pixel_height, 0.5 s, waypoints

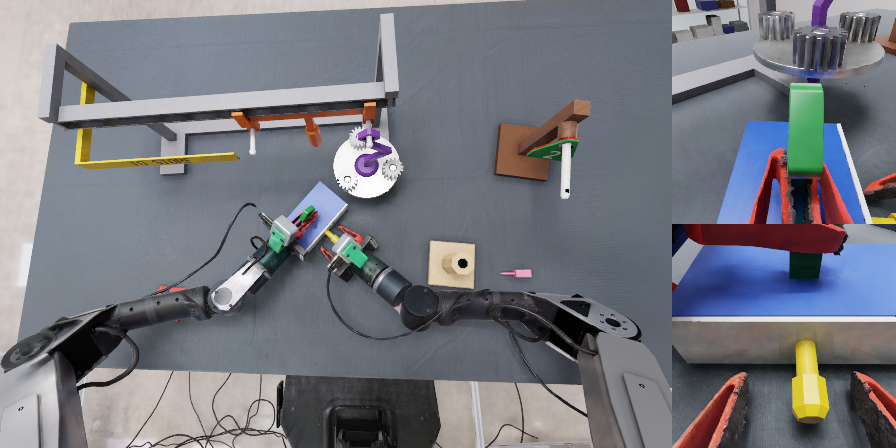R -50 702 66, -69 41 59, 65 0 76, 53. L -99 650 118, 64 24 73, 75 2 -66, 10. Camera 717, -7 99 15, 100 7 0

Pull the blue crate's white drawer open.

R337242014501500500447 L311215067500500500490
